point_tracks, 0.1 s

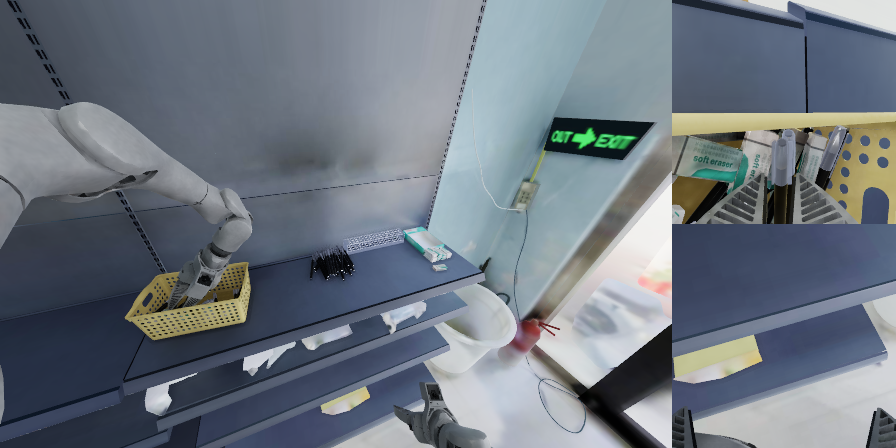R 259 605 668, 1 50 86, 100 -2 0, 119. L -478 253 614, -64 75 18, -71 -48 -52, 17. Base. Camera 593, 0 -86 -50
0: (429.3, 421.3, 0.564)
1: (393.9, 409.5, 0.668)
2: (436.6, 408.9, 0.668)
10: (197.6, 280.4, 0.592)
11: (169.9, 306.5, 0.604)
12: (183.7, 309.9, 0.624)
base: (0.000, 0.000, 0.000)

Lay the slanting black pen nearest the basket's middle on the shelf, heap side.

0: (429.2, 421.2, 0.564)
1: (393.9, 409.5, 0.668)
2: (436.6, 408.9, 0.668)
10: (196.8, 281.3, 0.593)
11: (169.0, 307.2, 0.605)
12: (183.1, 310.6, 0.624)
